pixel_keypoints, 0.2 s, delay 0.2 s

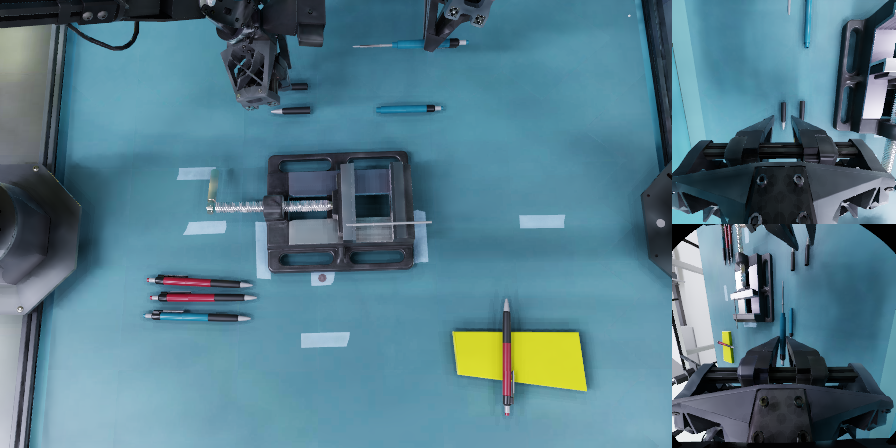R 118 -229 719, -29 65 70, 1 -73 68, 9. L -69 -205 810, 39 19 90, 3 98 -22, 26. Camera 782, -4 -22 -98

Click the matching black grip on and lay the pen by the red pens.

R641108500596226504595214496 L408234535452316530451267531
